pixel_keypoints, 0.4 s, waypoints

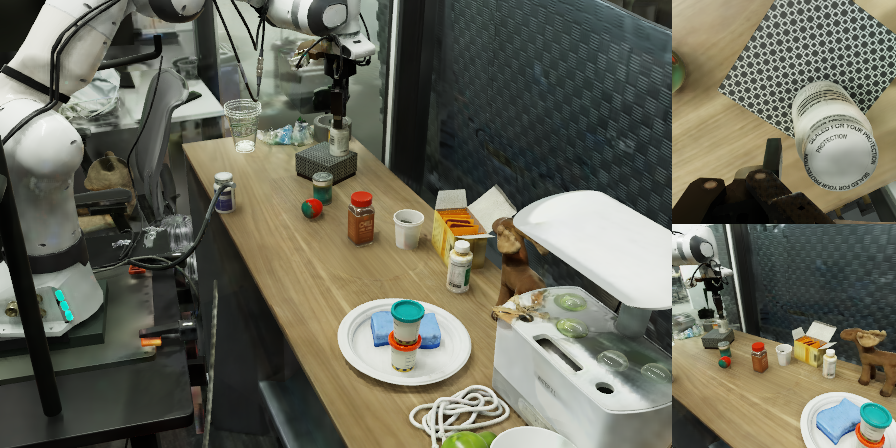R 9 -246 1636, -1 86 51, 13 -50 85, 64. Camera 745, 1 -87 -50

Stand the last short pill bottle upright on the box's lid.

R487257458484344455490323462
